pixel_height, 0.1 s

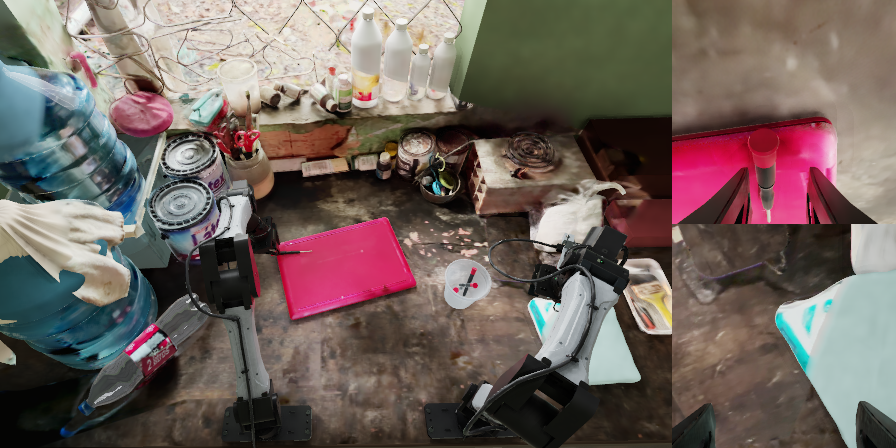R 459 781 349, 23 93 29, 91 -9 -41, 69. L -201 938 565, 33 94 4, -9 -1 100, 31. Camera 984, -2 82 57, 100 3 0

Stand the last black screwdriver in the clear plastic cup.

R554291202500500500501 L279252031498503500499
